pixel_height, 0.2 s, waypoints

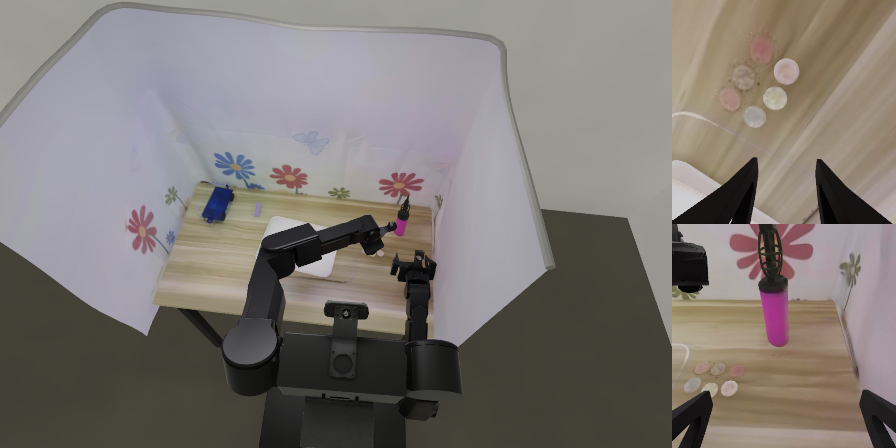R 287 1187 596, 5 37 93, 100 2 -6, 99. L 151 1237 658, 13 99 6, 44 -1 -90, 39. Camera 1329, 2 85 52, 100 -2 0

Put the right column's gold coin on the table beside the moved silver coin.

L369247094501499500502
